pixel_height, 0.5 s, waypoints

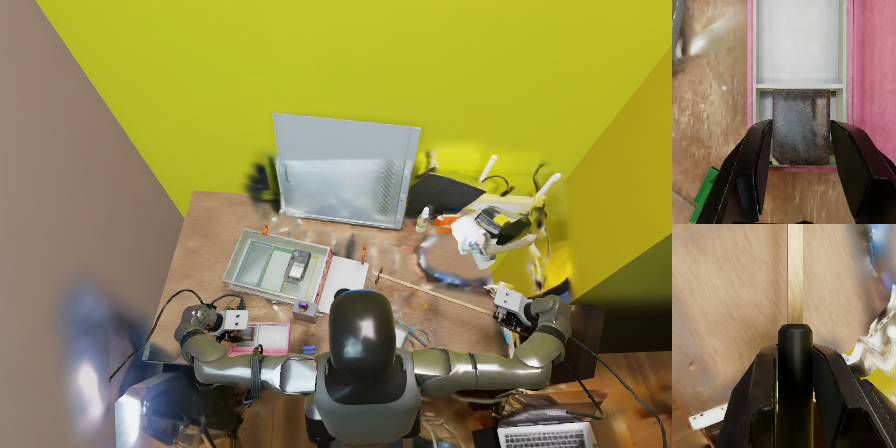R 406 1045 316, -38 91 17, 41 1 91, 18. L -282 1104 296, 49 87 -2, -3 0 -100, 36. Camera 1156, -2 87 50, 100 2 0

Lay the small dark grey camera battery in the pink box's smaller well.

R501318111500500500482 L241334047500497502464
